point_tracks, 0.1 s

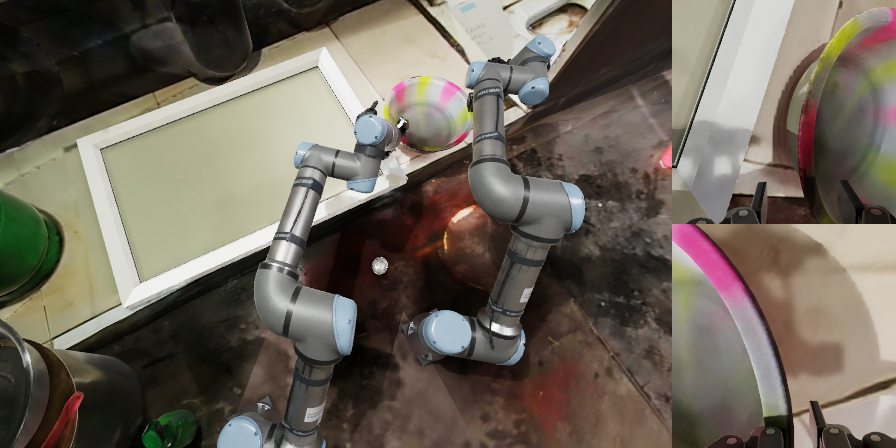R 479 -393 1299, -34 35 87, 94 8 33, 20. L 199 -265 1172, 38 -11 92, 54 -78 -32, 51. Camera 1263, 0 -35 -94
0: (494.5, 91.5, 1.194)
1: (465.8, 112.9, 1.292)
2: (474.8, 114.8, 1.306)
10: (388.4, 137.8, 1.062)
11: (404.5, 132.2, 1.160)
12: (391.3, 151.0, 1.183)

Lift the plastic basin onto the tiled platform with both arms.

0: (496.5, 89.7, 1.195)
1: (469.8, 110.3, 1.299)
2: (474.4, 111.8, 1.305)
10: (388.3, 138.2, 1.039)
11: (406.6, 129.7, 1.135)
12: (389.5, 154.0, 1.164)
